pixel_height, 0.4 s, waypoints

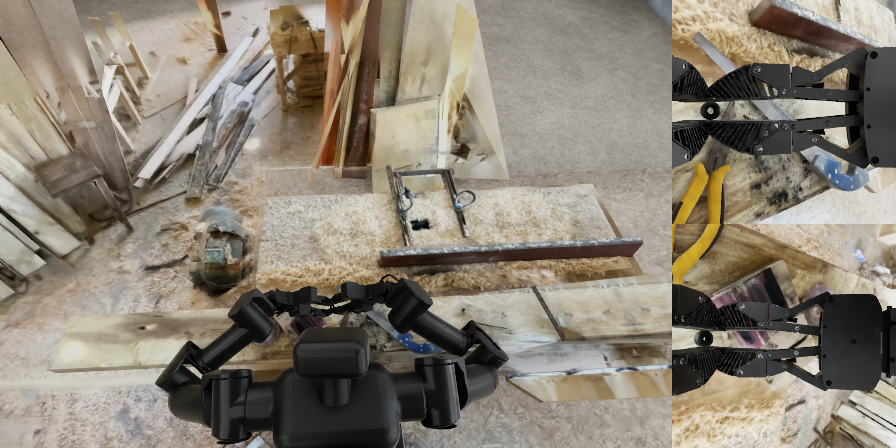R -42 1216 488, -72 69 9, -5 -17 98, 14. L -57 1238 492, 70 70 16, 5 18 -98, 16. Camera 1317, -2 83 56, 100 3 0

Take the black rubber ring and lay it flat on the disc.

R333306101500500500516 L329308079500500500484
